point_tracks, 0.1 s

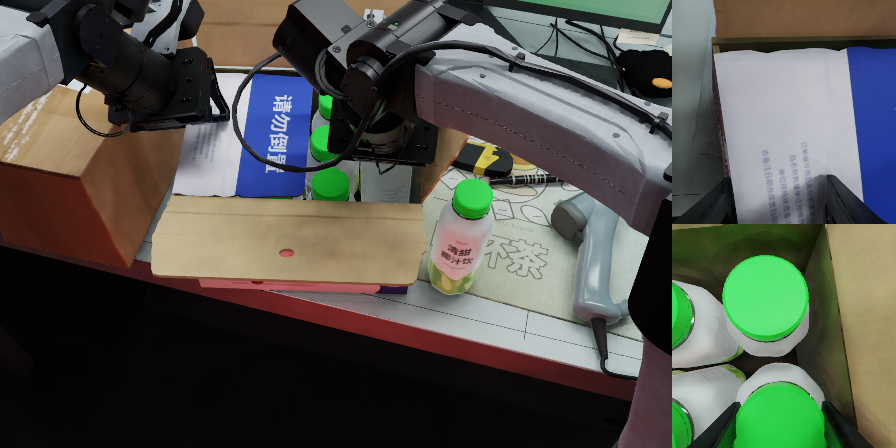R 55 -89 738, 12 5 99, 99 11 -13, 38. L -144 -118 745, 36 16 92, 93 -6 -35, 44. Camera 751, 0 -54 -84
0: (381.7, 116.8, 0.619)
1: (360.8, 137.3, 0.742)
2: (415.5, 142.4, 0.735)
10: (131.7, 73.3, 0.635)
11: (228.2, 110.3, 0.734)
12: (176.6, 117.0, 0.757)

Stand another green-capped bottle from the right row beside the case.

0: (397.6, 59.7, 0.560)
1: (379.0, 90.8, 0.680)
2: (399.5, 90.6, 0.679)
10: (143.1, 93.0, 0.654)
11: (231.9, 135.2, 0.753)
12: (183.0, 140.6, 0.773)
